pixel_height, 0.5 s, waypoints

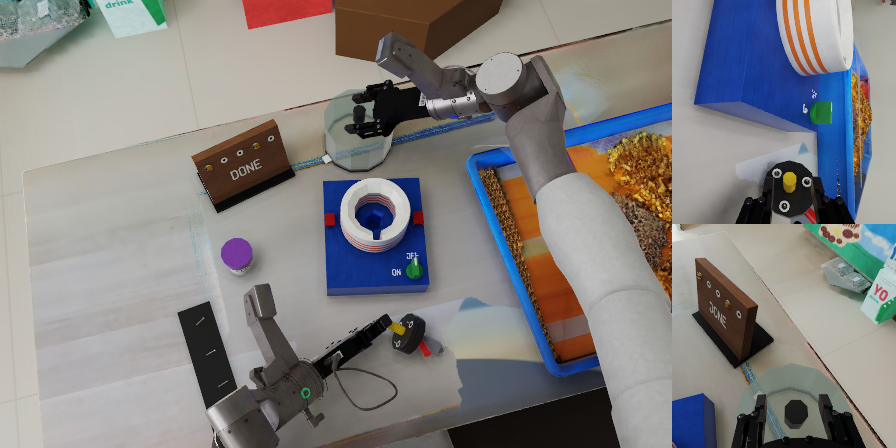R 35 883 535, -80 57 18, 22 0 98, 50. L 60 926 192, 69 43 58, 46 -88 11, 35. Camera 985, 0 93 36, 100 0 0

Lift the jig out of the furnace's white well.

R357113102500500500501 L387325044502503499499
